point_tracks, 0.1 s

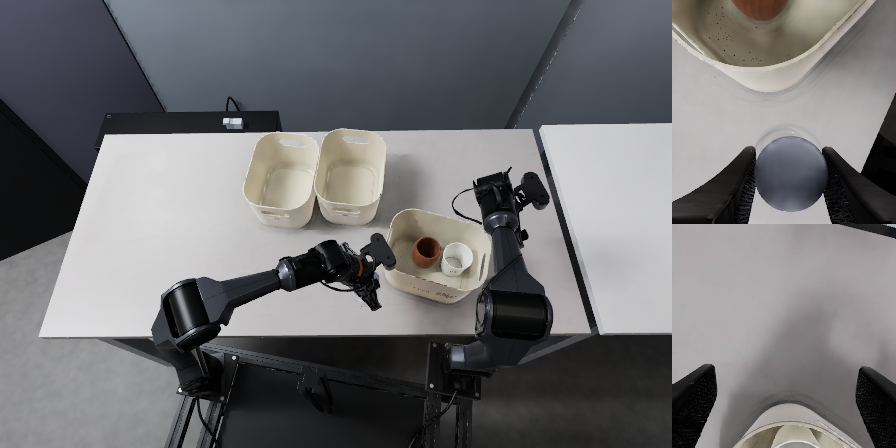R 400 -2 951, 47 27 84, 26 87 -42, 84. L 80 128 944, 41 25 88, 43 80 -43, 36. Camera 1045, -2 -46 -89
0: (500.2, 207.6, 0.850)
1: (497.7, 204.3, 0.972)
2: (517.1, 242.8, 0.929)
10: (350.9, 271.9, 0.839)
11: (376.2, 289.9, 0.932)
12: (365.0, 269.1, 0.956)

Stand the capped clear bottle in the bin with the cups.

0: (500.2, 207.6, 0.850)
1: (497.7, 204.2, 0.972)
2: (517.2, 242.7, 0.928)
10: (350.7, 266.3, 0.811)
11: (373.2, 278.4, 0.912)
12: (369.1, 270.8, 0.920)
